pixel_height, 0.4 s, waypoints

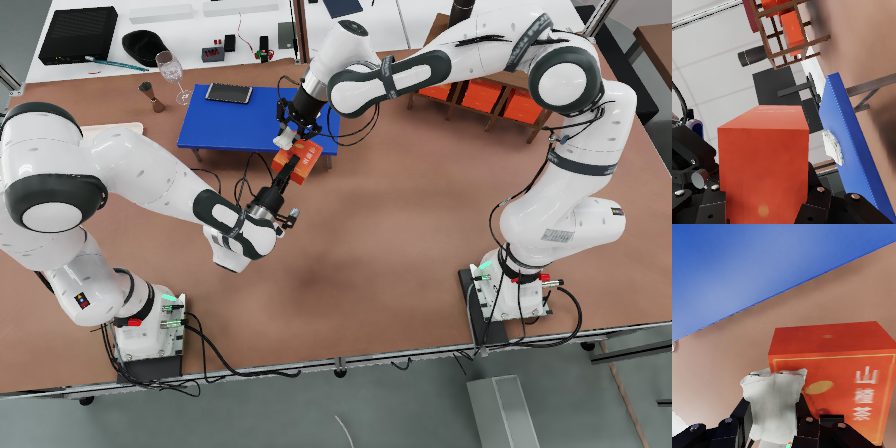R -154 855 680, -51 85 -17, 79 38 -49, 37. L -141 912 632, 45 1 89, -28 95 13, 50. Camera 1136, -2 90 43, 100 2 0

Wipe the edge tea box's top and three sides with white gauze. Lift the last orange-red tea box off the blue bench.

R282134285499496503463 L296166217501503504461
